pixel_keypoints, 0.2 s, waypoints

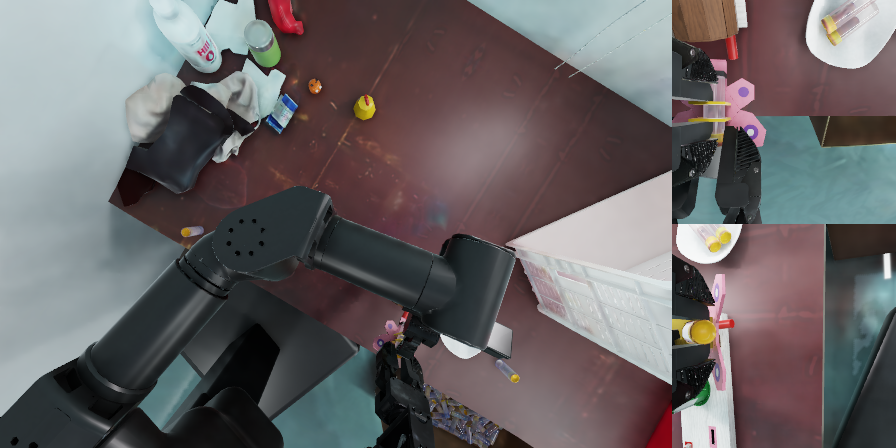R 138 285 646, 15 -27 95, -86 -50 0, 21. L 153 249 638, -5 57 82, -42 73 -54, 18. Camera 778, 0 5 -100

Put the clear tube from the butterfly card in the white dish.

R565759500567696500557687500 L586645500567680503572659497
